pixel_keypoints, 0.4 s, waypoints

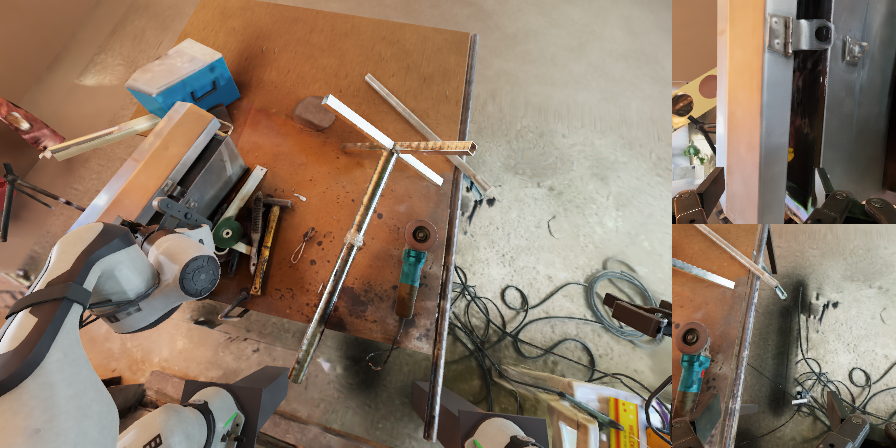R 508 133 492, 5 -18 98, 99 12 -3, 88. L -467 16 696, -71 -19 68, 55 46 70, 78. Camera 934, -3 -33 -94

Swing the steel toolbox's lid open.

L326518533326515522285484508
